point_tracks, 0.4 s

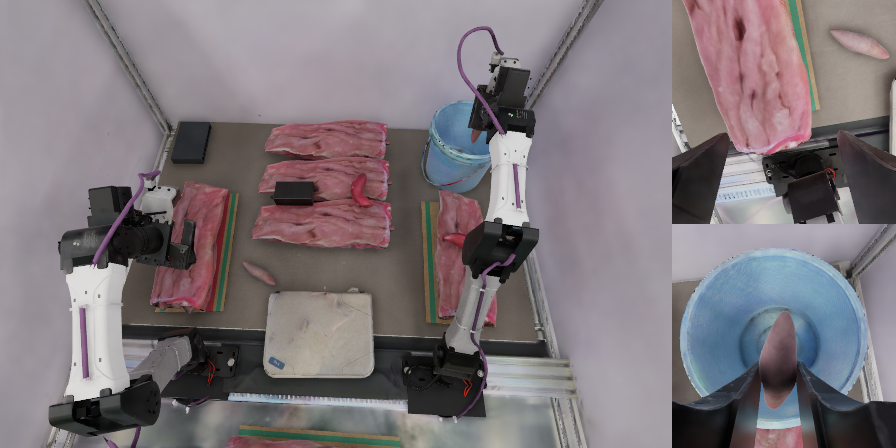R 372 -270 935, 17 -44 88, 98 15 -11, 28. L -360 64 801, 10 -2 99, 98 18 -10, 91. Camera 968, 0 -47 -88
0: (491.0, 128.3, 0.829)
1: (471.6, 117.6, 0.938)
2: (490.9, 119.8, 0.932)
10: (136.8, 259.4, 0.682)
11: (195.8, 257.8, 0.796)
12: (148.7, 248.5, 0.807)

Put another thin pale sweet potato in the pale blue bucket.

0: (480.2, 133.7, 0.900)
1: (467.8, 124.8, 1.008)
2: (475.2, 125.7, 1.006)
10: (136.7, 259.4, 0.682)
11: (195.8, 257.9, 0.796)
12: (148.6, 248.5, 0.807)
